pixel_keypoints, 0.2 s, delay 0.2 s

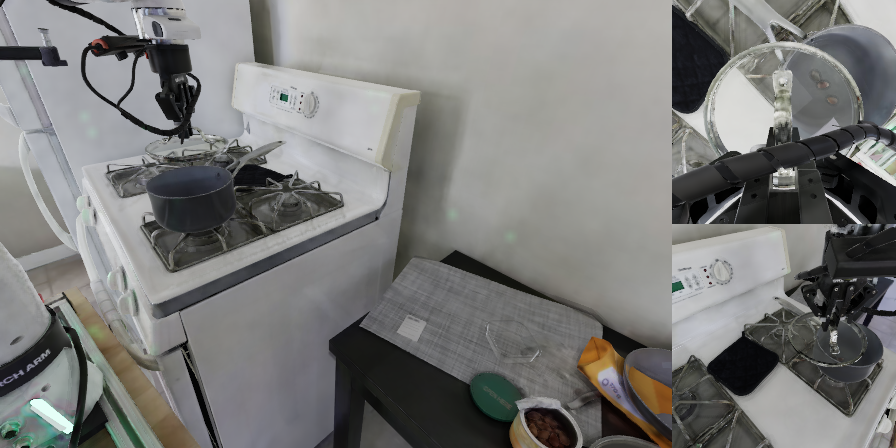R -321 -197 699, -2 87 50, 0 50 -87, 16. Camera 404, 2 -86 -52

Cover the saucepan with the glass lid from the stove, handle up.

R334292406350387409347392427
